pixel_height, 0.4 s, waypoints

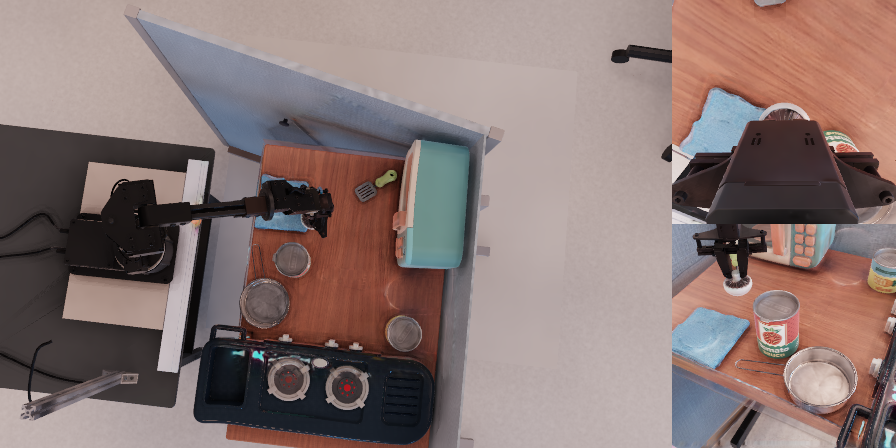R -39 1057 142, 1 100 1, 40 0 -92, 12. Camera 1155, 0 99 12, 100 0 0

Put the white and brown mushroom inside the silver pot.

R300235142500500499488
